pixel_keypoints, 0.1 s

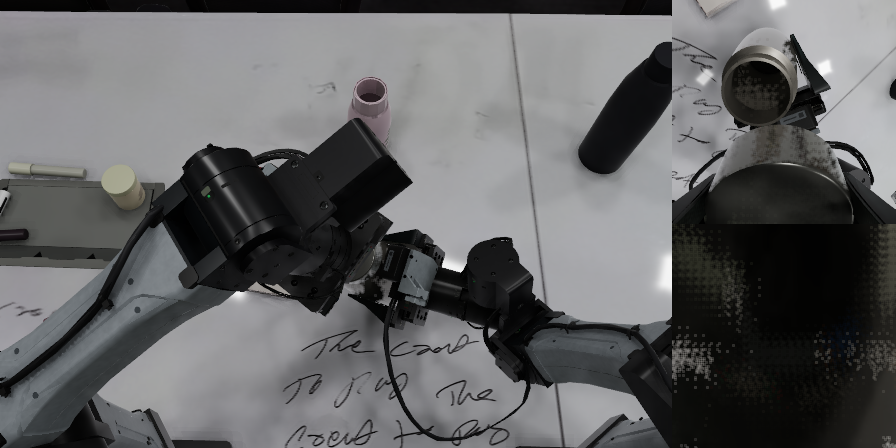R 43 60 829, -89 -24 40, 30 -95 11, 80. L 13 30 625, 30 13 95, 58 -81 -7, 59. Camera 900, -1 -42 -91

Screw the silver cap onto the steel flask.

R617595488524585487537521478 L477531516521527518500572512
